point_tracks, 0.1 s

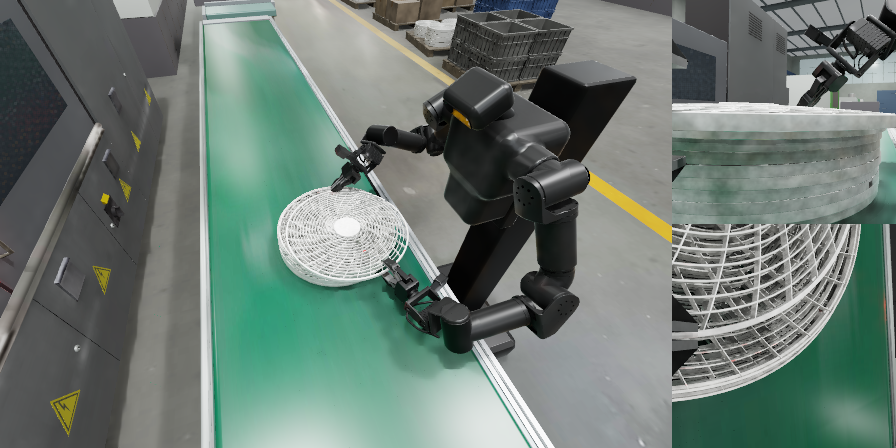R -5 -153 1299, -68 59 43, -18 -71 68, 6. L 169 149 1030, -58 -58 57, 1 69 72, 61. Camera 973, 0 -69 -72
0: (354.8, 169.5, 1.247)
1: (335.4, 190.1, 1.290)
2: (334.3, 186.3, 1.308)
10: (411.5, 293.4, 0.961)
11: (384.7, 274.9, 1.059)
12: (387.3, 260.8, 1.000)

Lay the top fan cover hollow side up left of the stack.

0: (355.6, 170.2, 1.243)
1: (336.0, 190.5, 1.288)
2: (335.2, 187.6, 1.302)
10: (410.6, 292.9, 0.962)
11: (383.8, 274.4, 1.059)
12: (386.4, 260.5, 1.001)
